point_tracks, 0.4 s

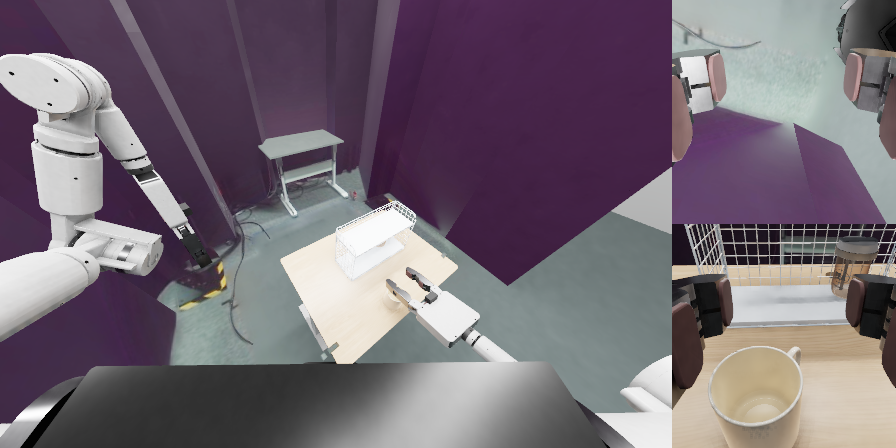R 268 229 806, -48 -39 79, 87 -32 37, 101. L -450 96 614, 0 77 63, 73 43 -53, 102. Base. Camera 872, 2 -71 -70
0: (422.0, 296.8, 0.711)
1: (387.6, 283.6, 0.783)
2: (408.7, 271.6, 0.828)
10: (178.8, 224.9, 0.538)
11: (204.9, 263.4, 0.582)
12: (192.0, 244.1, 0.646)
base: (0.000, 0.000, 0.000)

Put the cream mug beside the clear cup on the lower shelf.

0: (430.6, 306.6, 0.654)
1: (392.8, 291.7, 0.729)
2: (415.4, 278.3, 0.772)
10: (178.7, 224.9, 0.538)
11: (204.9, 263.4, 0.582)
12: (192.0, 244.1, 0.646)
base: (0.000, 0.000, -0.002)
